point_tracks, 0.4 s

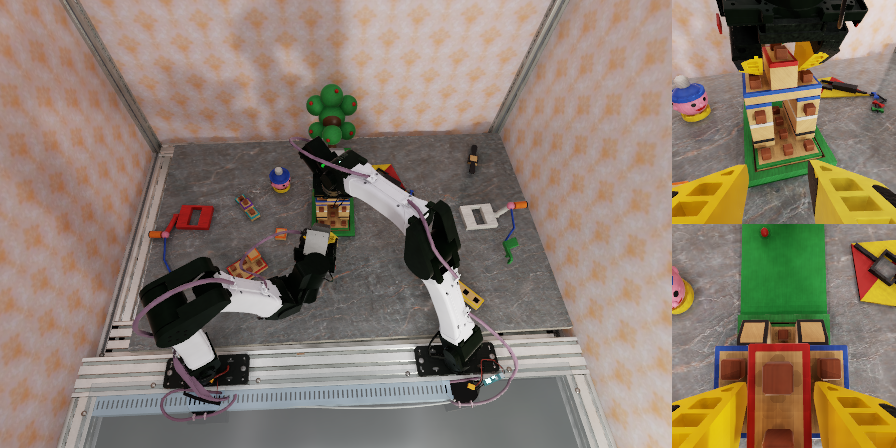R -9 -98 1018, -2 1 100, 100 0 2, 42. L -37 31 955, 18 -69 70, 98 16 -9, 37. Camera 956, 0 -52 -85
0: (333.4, 183.1, 0.898)
1: (321.4, 188.3, 1.017)
2: (344.0, 188.3, 1.018)
10: (311.0, 272.2, 0.872)
11: (332.5, 237.7, 0.953)
12: (310.9, 234.0, 0.958)

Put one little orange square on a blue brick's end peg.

0: (334.9, 177.3, 0.852)
1: (321.5, 182.1, 0.971)
2: (344.8, 182.4, 0.973)
10: (311.0, 272.2, 0.872)
11: (332.3, 237.6, 0.953)
12: (311.0, 234.0, 0.958)
